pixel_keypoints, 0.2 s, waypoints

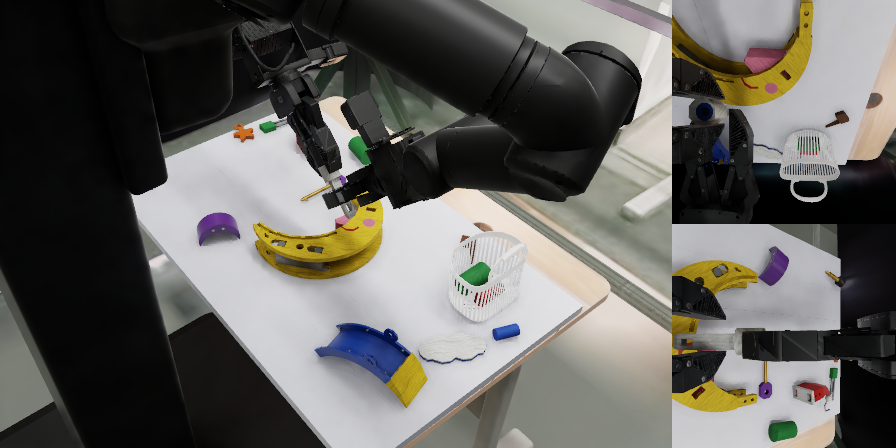R 9 -52 1180, -44 14 89, 79 -42 45, 35. L -11 -97 1184, 44 89 8, 44 -14 -89, 27. Camera 898, 0 -73 -68

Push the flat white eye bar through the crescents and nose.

R541435499493466498521445500 L462320500495414510491417490
